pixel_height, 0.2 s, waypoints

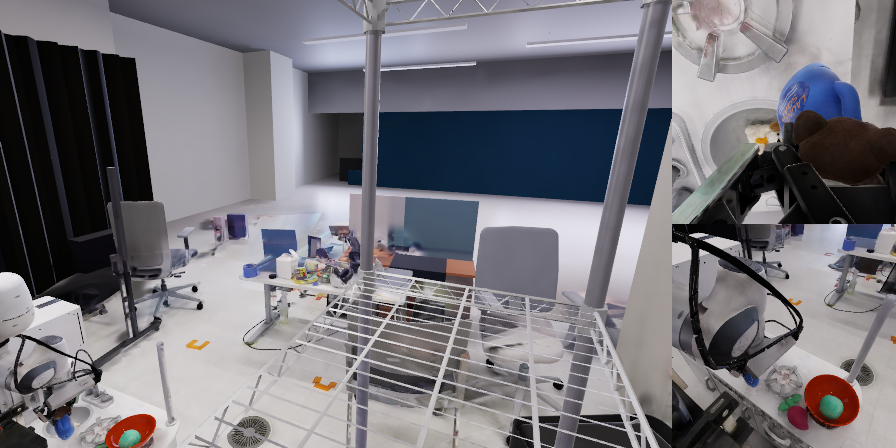R -1002 1006 1062, -15 99 8, -46 1 -89, 48. Camera 1120, 0 25 97, 100 0 0

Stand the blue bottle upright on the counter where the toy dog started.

R060417116500501500461
